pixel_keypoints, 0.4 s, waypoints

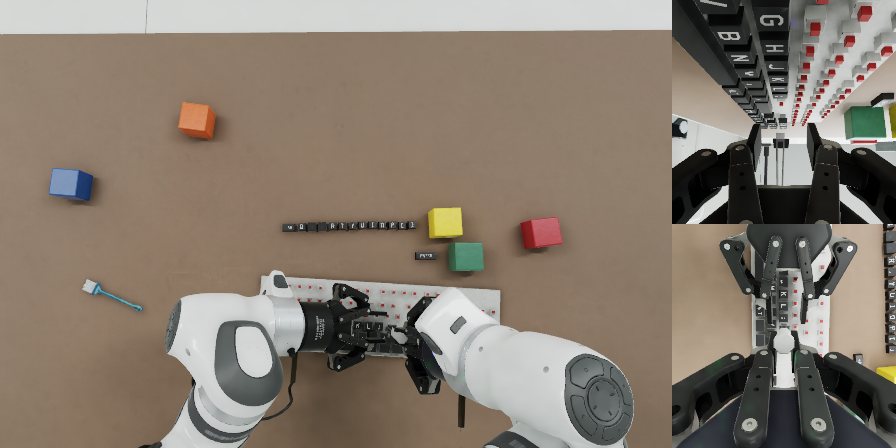R 103 171 703, -34 8 94, 6 -99 11, 15. L 72 175 787, 83 12 54, 7 -99 12, 42. Camera 867, 0 -11 -99

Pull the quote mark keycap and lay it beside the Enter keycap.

R613691501568680502569660500 L497660479556629484554689483
